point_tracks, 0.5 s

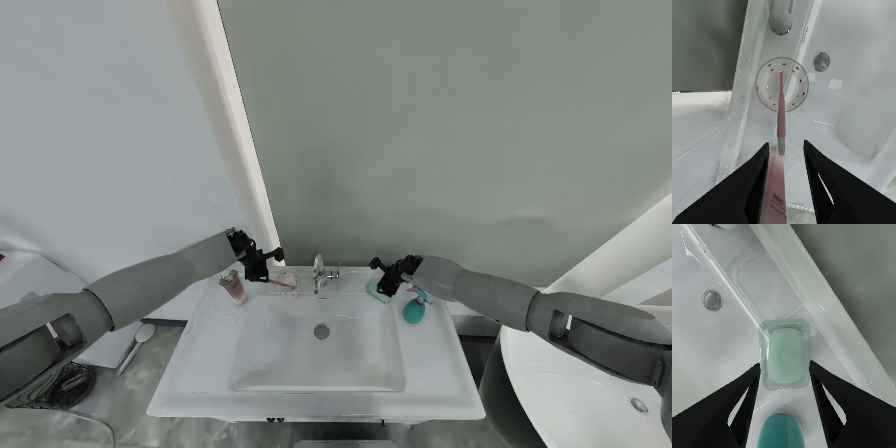R 189 249 914, -31 50 81, 57 -58 58, 58. L -263 192 830, 19 65 73, 30 67 -68, 40. Base. Camera 1038, 1 -71 -71
0: (398.1, 276.1, 0.817)
1: (378.0, 292.6, 0.891)
2: (386.7, 278.4, 0.936)
10: (249.6, 258.4, 0.742)
11: (265.6, 282.7, 0.810)
12: (264.2, 269.4, 0.850)
base: (0.000, 0.000, 0.000)

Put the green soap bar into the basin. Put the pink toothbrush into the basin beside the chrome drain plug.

0: (393.3, 275.2, 0.835)
1: (378.6, 295.3, 0.905)
2: (387.1, 281.0, 0.951)
10: (253.5, 261.6, 0.771)
11: (268.7, 284.8, 0.839)
12: (267.1, 271.7, 0.880)
